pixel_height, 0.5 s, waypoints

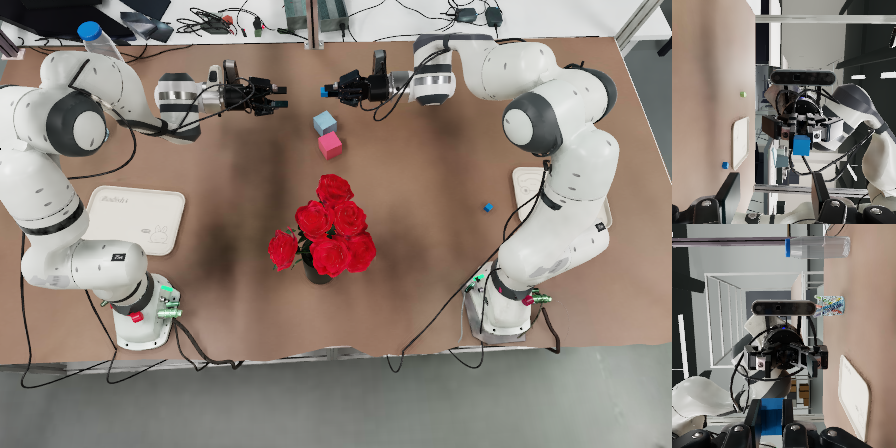R -10 939 799, -100 3 -5, 3 100 2, 19. L -141 959 791, 100 4 5, 4 -100 3, 55. Camera 1227, 1 93 38, 100 -1 0

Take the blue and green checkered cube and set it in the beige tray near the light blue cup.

R320092281498500503481 L293095270502500496501
